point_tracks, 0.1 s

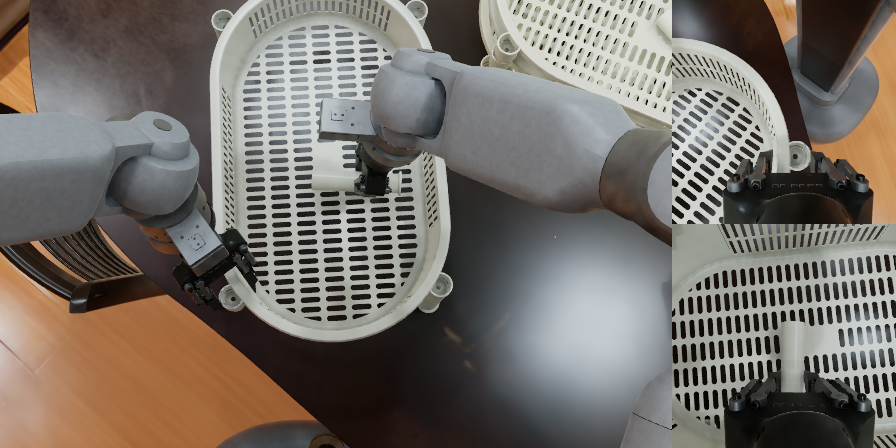R 30 -56 1133, -18 23 96, 4 -97 24, 26. L -124 95 1074, 23 51 83, -80 58 -14, 42. Camera 1194, 0 -23 -97
0: (378.5, 154.6, 1.018)
1: (357.5, 198.4, 1.128)
2: (358.8, 165.6, 1.139)
10: (205.0, 252.8, 0.974)
11: (218.5, 312.9, 1.069)
12: (258.4, 284.2, 1.078)

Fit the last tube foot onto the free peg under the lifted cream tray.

0: (386.1, 149.8, 0.982)
1: (361.6, 185.1, 1.094)
2: (362.2, 170.4, 1.099)
10: (204.9, 250.8, 0.967)
11: (232.5, 301.5, 1.065)
12: (245.4, 292.1, 1.068)
